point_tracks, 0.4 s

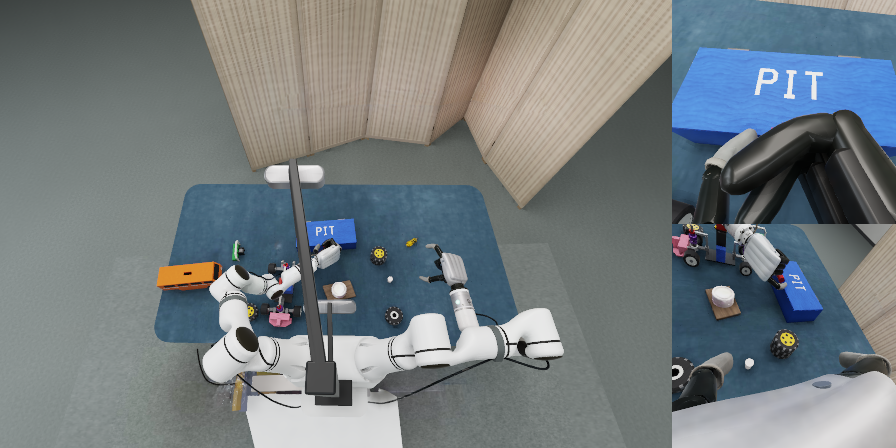R 313 136 1111, -72 -9 69, 25 -96 13, 98, tips -5 66 147, -11 154 152, -14 79 81, -30 80 71, -46 83 61. L -41 87 1330, -12 -32 94, 99 -16 7, 51, tips 2 83 132, 20 130 150, 18 80 81, 34 81 71, 54 79 71. Camera 1288, -1 -48 -88
0: (459.7, 269.5, 1.029)
1: (422.2, 279.6, 1.104)
2: (429.3, 246.6, 1.119)
3: (-0.005, 0.066, 0.147)
4: (-0.011, 0.154, 0.152)
5: (-0.014, 0.079, 0.081)
6: (-0.030, 0.080, 0.071)
7: (-0.046, 0.083, 0.061)
10: (328.9, 256.9, 1.217)
11: (334.5, 243.6, 1.333)
12: (317.8, 246.3, 1.328)
13: (0.002, 0.083, 0.132)
14: (0.020, 0.130, 0.150)
15: (0.018, 0.080, 0.081)
16: (0.034, 0.081, 0.071)
17: (0.054, 0.079, 0.071)

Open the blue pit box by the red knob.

10: (329.1, 256.8, 1.217)
11: (333.1, 243.8, 1.332)
12: (319.7, 246.0, 1.328)
13: (0.001, 0.086, 0.130)
14: (0.020, 0.125, 0.149)
